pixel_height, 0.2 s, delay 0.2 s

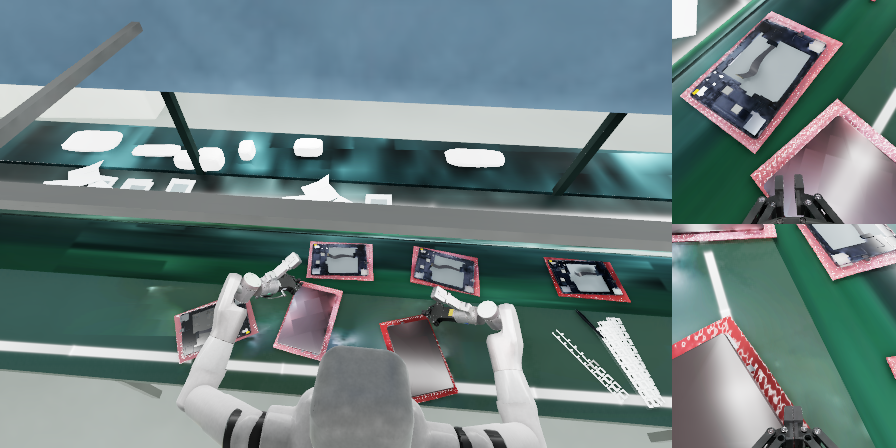R 344 1124 487, -63 70 34, 41 -8 91, 0. L -135 1079 589, 56 69 46, 59 6 -81, 10. Camera 1188, 1 77 63, 100 -1 0

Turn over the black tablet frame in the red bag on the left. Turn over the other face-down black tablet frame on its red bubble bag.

R422314040498467493500 L315281053497533508490
